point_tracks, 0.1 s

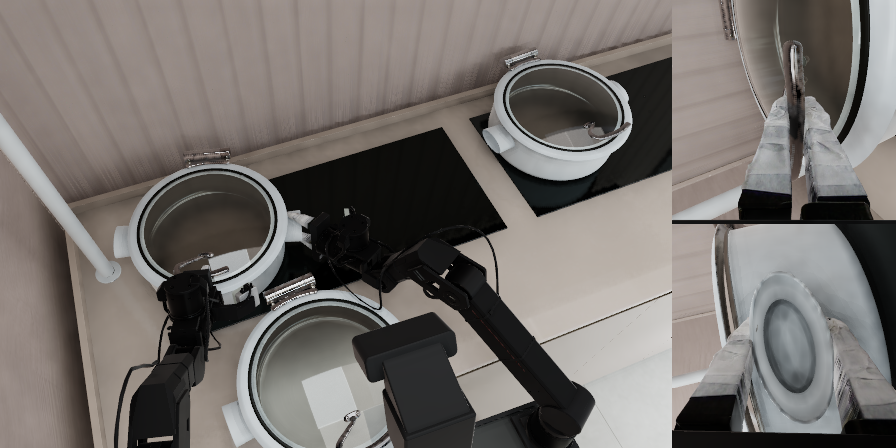R -91 0 1234, -80 -40 46, 3 73 68, 44. L -245 93 1056, -5 -49 87, 7 87 49, 10. Camera 1120, 0 -54 -84
0: (338.2, 246.3, 1.179)
1: (294.0, 213.4, 1.213)
2: (296.3, 234.4, 1.256)
10: (196.6, 312.6, 0.952)
11: (208.8, 279.3, 1.063)
12: (206.0, 266.5, 1.049)

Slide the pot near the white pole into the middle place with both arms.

0: (342.5, 236.4, 1.192)
1: (297.5, 213.7, 1.238)
2: (298.3, 220.3, 1.251)
10: (212.7, 309.3, 0.956)
11: (219.5, 275.2, 1.066)
12: (217.4, 266.4, 1.056)
